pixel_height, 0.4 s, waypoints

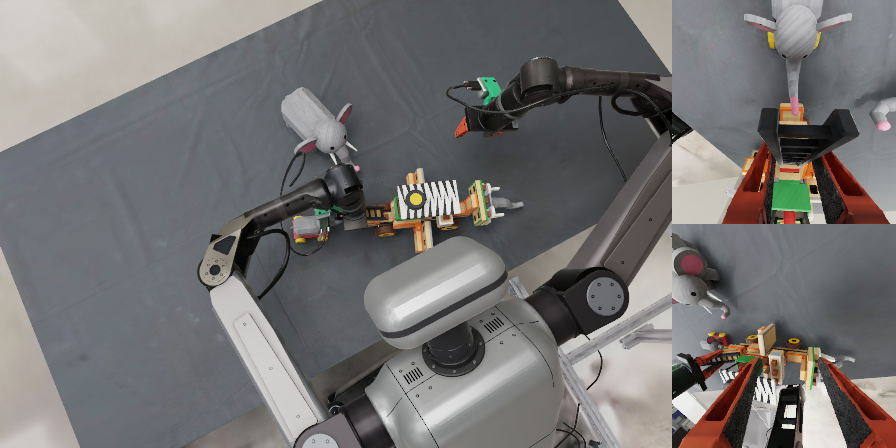R 291 1032 412, -25 97 0, 97 25 8, 62. L 51 1162 267, 16 99 -1, -10 2 99, 31. Camera 1281, 0 98 21, 100 0 0

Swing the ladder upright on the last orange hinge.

R474134250500500500501 L361214119500500499515
